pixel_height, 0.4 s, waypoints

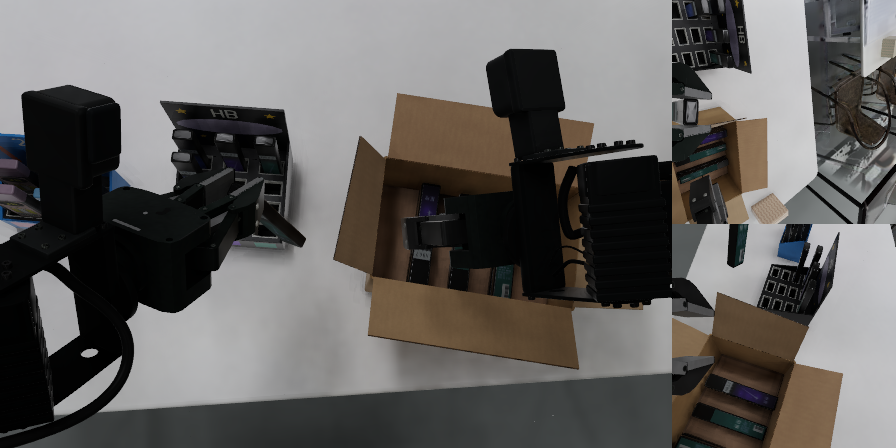R 89 583 136, -42 89 19, 90 39 20, 35. L -77 502 146, 49 66 57, 87 -31 -39, 23. Camera 803, 0 97 24, 100 0 0

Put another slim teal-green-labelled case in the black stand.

R439214188494529467499 L239188277506467531487
